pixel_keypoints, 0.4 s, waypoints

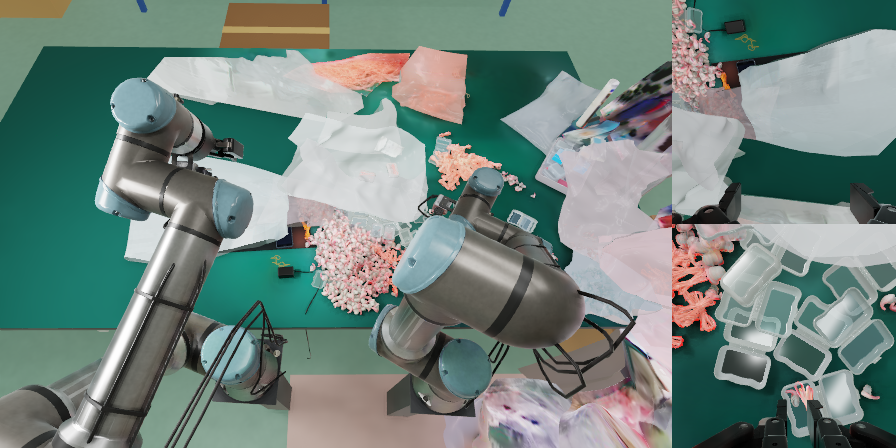R 343 54 1156, -1 49 87, 54 -73 42, 20. L -264 -149 836, 1 5 100, -100 -5 1, 87. Camera 1078, 2 -49 -87

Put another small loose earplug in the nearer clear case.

R628488511610523511622512508 L359377500354396500405400500
